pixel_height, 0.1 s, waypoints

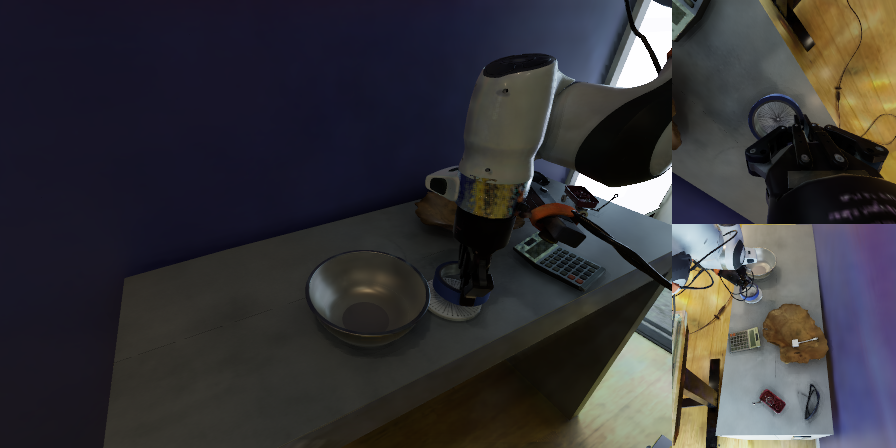R 205 383 390, 2 100 -1, -18 0 -98, 11. Camera 436, -1 53 85, 100 2 0

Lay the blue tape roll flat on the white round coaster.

R457303037501501502489
